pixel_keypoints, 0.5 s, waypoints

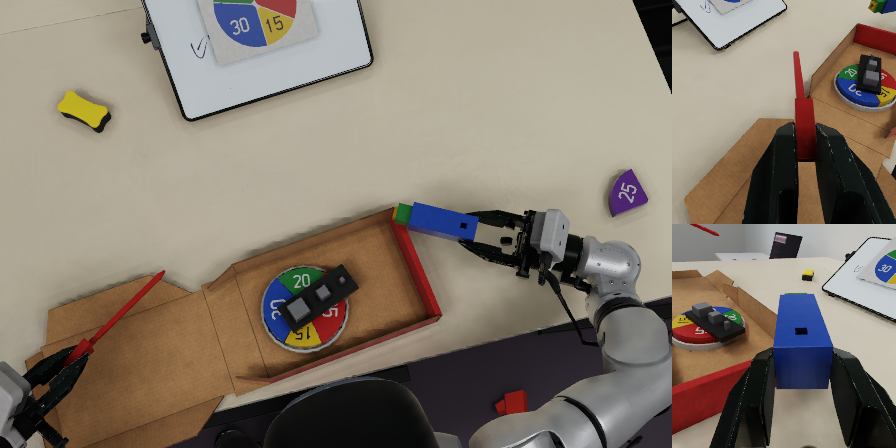R 168 8 873, -97 -24 10, 25 -95 21, 30. L -282 145 756, 57 -60 56, 79 57 -20, 10. Camera 929, 0 -31 -95

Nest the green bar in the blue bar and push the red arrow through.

R686541481604507411605467426 L187758513296663479286645485
